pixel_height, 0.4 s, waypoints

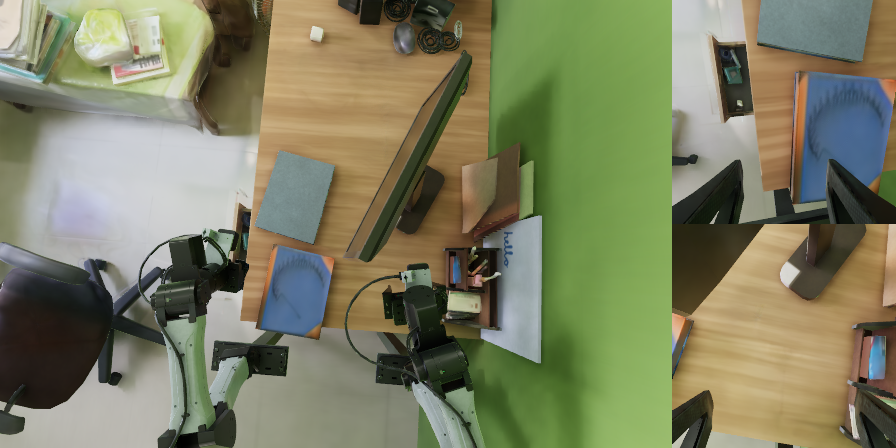R 171 880 -34, -1 86 51, 99 -6 13, 89. L -240 902 16, 19 95 25, 98 -16 -14, 53. Camera 1111, 0 99 13, 100 0 0

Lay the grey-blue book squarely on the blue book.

R356290149516504508499 L262270106483515471499
